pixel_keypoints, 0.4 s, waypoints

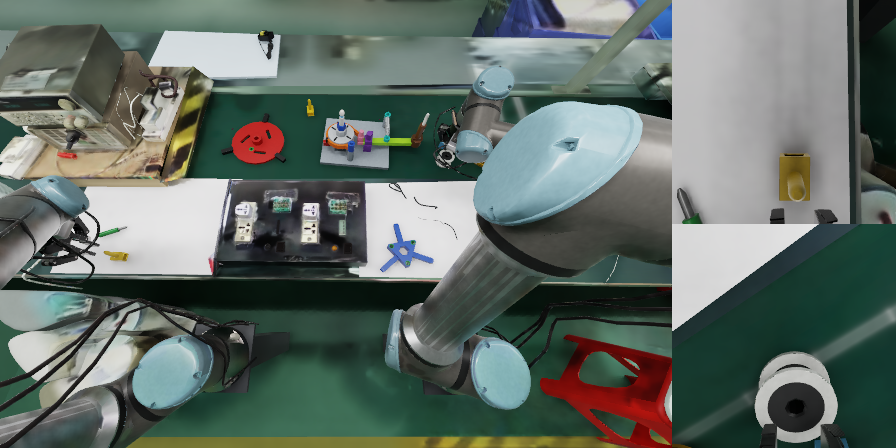R 388 -255 847, 14 16 98, -84 -50 21, 28. L -668 67 684, 0 38 93, -3 93 -38, 20. Camera 753, 0 -38 -93

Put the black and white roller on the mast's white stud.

R627360503619392504609385501 L208514500252549497260524502
